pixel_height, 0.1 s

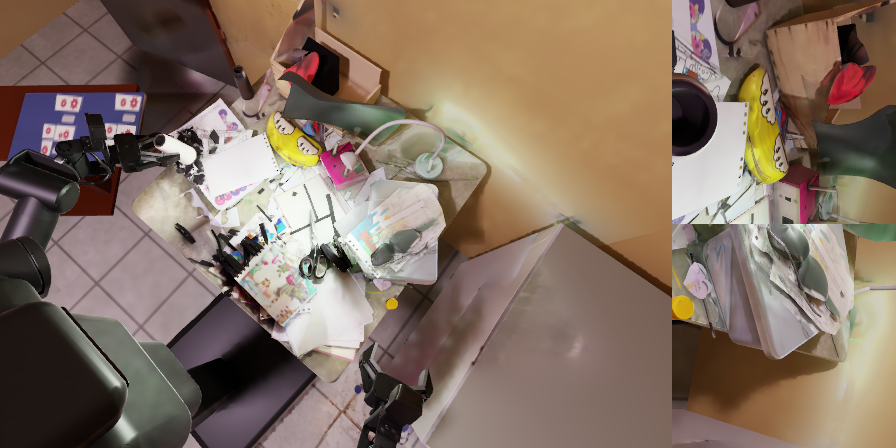R 139 727 -77, 38 55 75, 89 0 -45, 107. L -429 752 419, 83 42 37, 41 0 -91, 45. Camera 892, 0 96 27, 100 0 0

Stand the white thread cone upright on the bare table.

L156160135497507509455
